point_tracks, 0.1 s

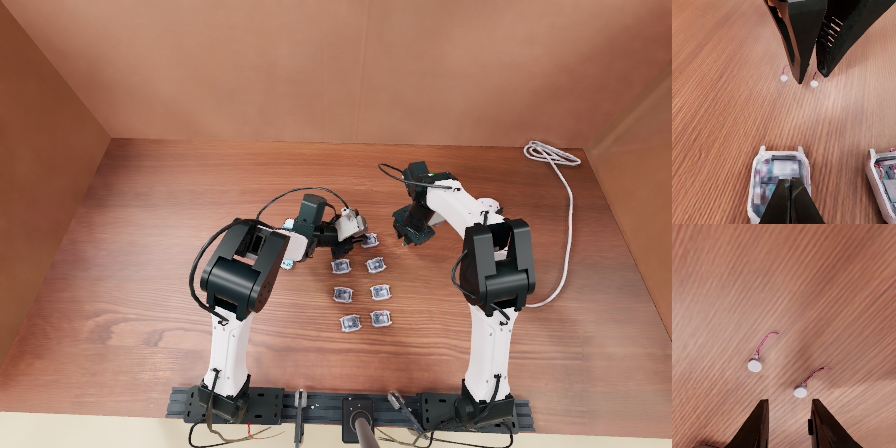R 188 40 927, -12 50 86, 52 77 -37, 20. L 71 38 911, 86 6 51, 20 88 -44, 0. Camera 859, 2 -47 -88
0: (418.5, 216.0, 0.824)
1: (399.9, 233.0, 0.935)
2: (408.7, 244.4, 0.920)
10: (323.2, 236.1, 0.850)
11: (363.1, 241.2, 0.907)
12: (361.3, 234.6, 0.916)

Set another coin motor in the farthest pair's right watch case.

0: (417.2, 219.7, 0.838)
1: (399.5, 237.6, 0.947)
2: (408.4, 249.1, 0.930)
10: (323.4, 241.2, 0.869)
11: (362.2, 247.3, 0.925)
12: (360.6, 240.9, 0.935)
